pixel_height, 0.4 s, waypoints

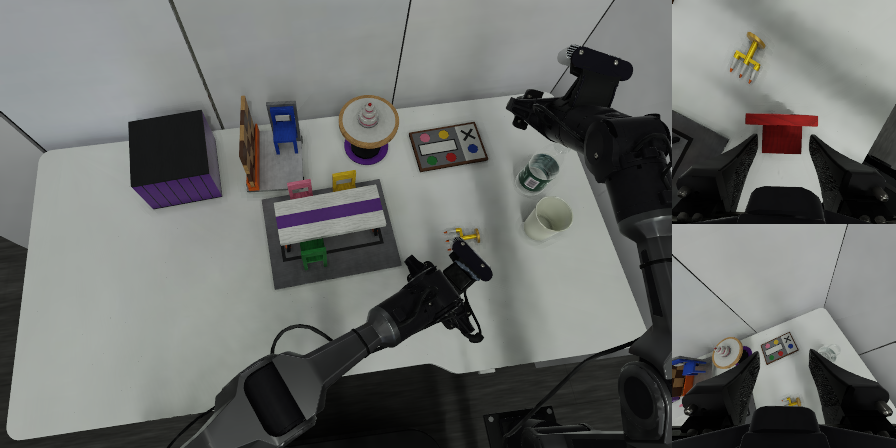R 311 559 407, 1 70 71, 97 18 -18, 62. L 195 810 177, 27 94 20, 59 0 -80, 67. Camera 860, 0 93 37, 100 0 0

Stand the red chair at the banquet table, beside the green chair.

R540110301500500500501 L440294049500499500482
